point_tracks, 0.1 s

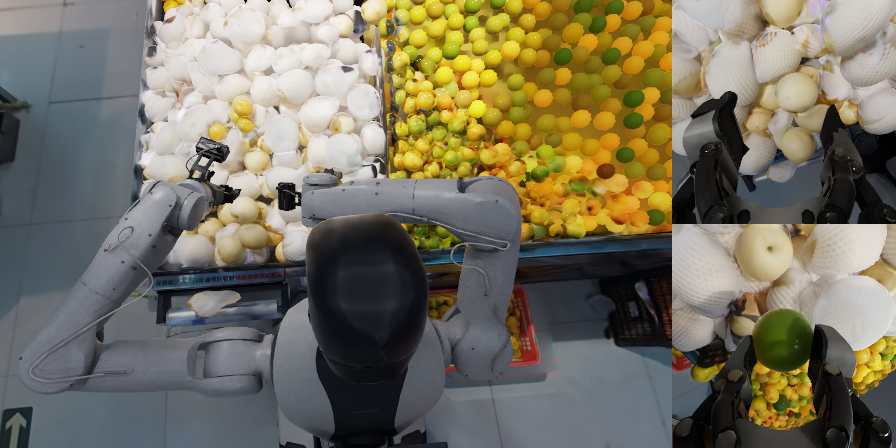R -13 -98 1010, 7 -21 98, 0 -98 -21, 49. L -284 -94 975, 11 -24 97, 94 33 -2, 67. Camera 1172, -1 -29 -96
0: (326.9, 192.6, 0.892)
1: (331.0, 199.9, 1.017)
2: (331.0, 173.7, 1.002)
10: (203.4, 195.0, 0.859)
11: (240.3, 192.8, 0.974)
12: (208.1, 181.5, 0.976)

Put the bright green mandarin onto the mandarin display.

0: (354.3, 195.4, 0.891)
1: (355.6, 199.7, 1.013)
2: (357.0, 179.5, 1.002)
10: (203.5, 194.9, 0.859)
11: (240.5, 192.9, 0.974)
12: (208.0, 181.5, 0.976)
